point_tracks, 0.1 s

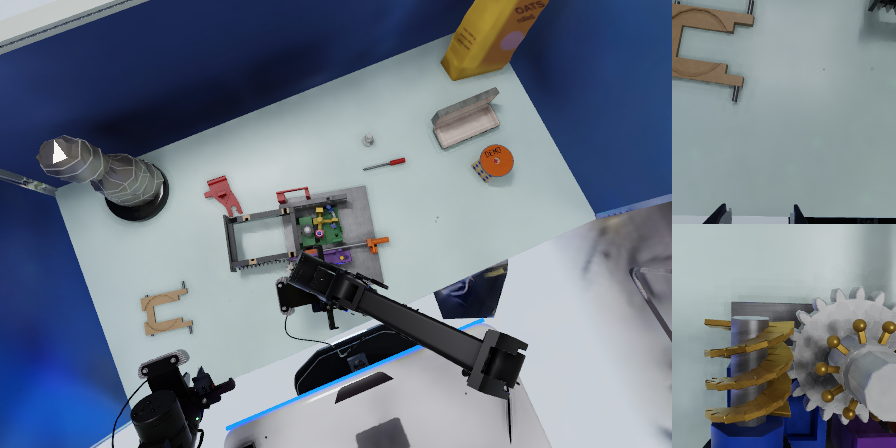R -40 143 893, -25 17 95, -16 -98 13, 26. L -264 281 740, -16 -30 94, 93 -36 5, 28. Camera 968, 0 -15 -99
0: (330.9, 286.9, 0.779)
1: (319.7, 298.2, 0.890)
2: (316.5, 277.7, 0.896)
10: (180.7, 424.8, 0.627)
11: (206.0, 370.2, 0.741)
12: (181.6, 379.9, 0.739)

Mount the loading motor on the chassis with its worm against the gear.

0: (331.1, 285.9, 0.780)
1: (319.3, 291.4, 0.893)
2: (317.9, 282.5, 0.896)
10: (180.6, 424.9, 0.627)
11: (205.9, 370.3, 0.741)
12: (181.6, 380.0, 0.739)
